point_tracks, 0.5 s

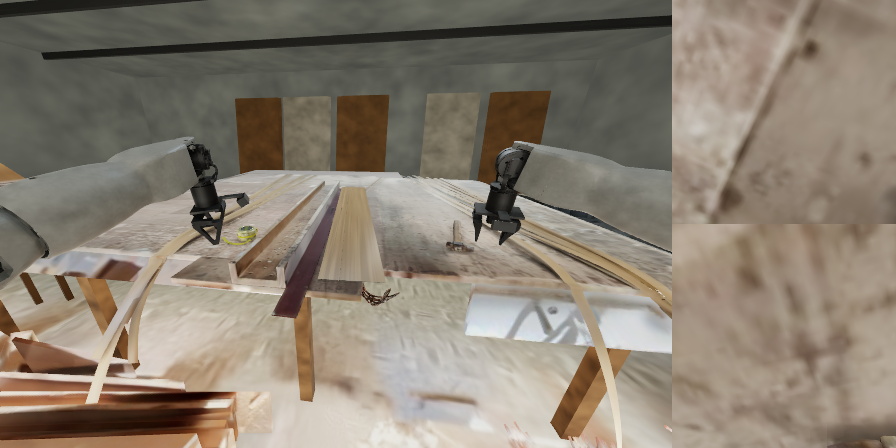R 422 41 626, 6 88 48, -90 -16 40, 54. L -339 26 644, 3 89 46, 31 42 -85, 89. Base. Camera 341, 0 -94 -35
0: (501.2, 198.4, 0.569)
1: (504.8, 241.4, 0.611)
2: (473.3, 236.5, 0.641)
10: (204.2, 192.8, 0.589)
11: (214.0, 242.5, 0.597)
12: (219.3, 224.8, 0.690)
base: (0.000, 0.000, 0.000)

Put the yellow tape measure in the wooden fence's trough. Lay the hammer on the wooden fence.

0: (501.2, 198.4, 0.569)
1: (505.1, 241.4, 0.611)
2: (473.0, 236.4, 0.641)
base: (0.025, 0.000, 0.000)
